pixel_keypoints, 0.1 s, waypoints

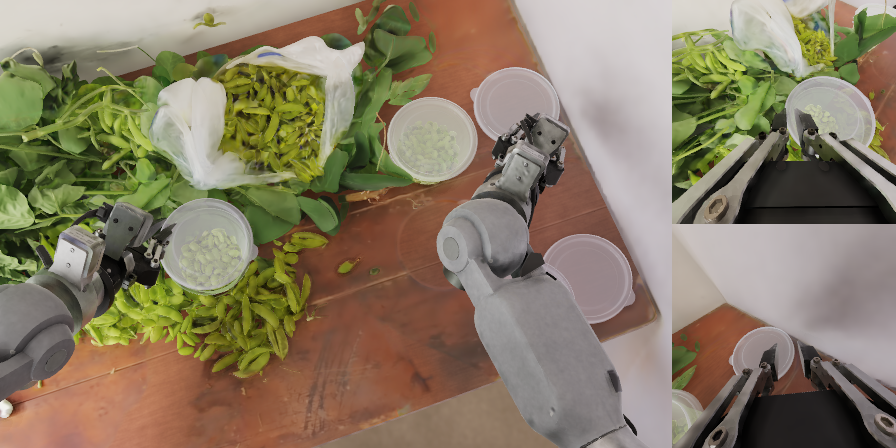R 286 -136 1332, 40 -53 75, 87 47 -14, 30. L -214 2 1244, 34 -37 86, 87 46 -15, 13. Camera 1284, 0 -29 -96

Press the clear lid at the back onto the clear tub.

R689418516696343514725366515 L284566509342515509327502508
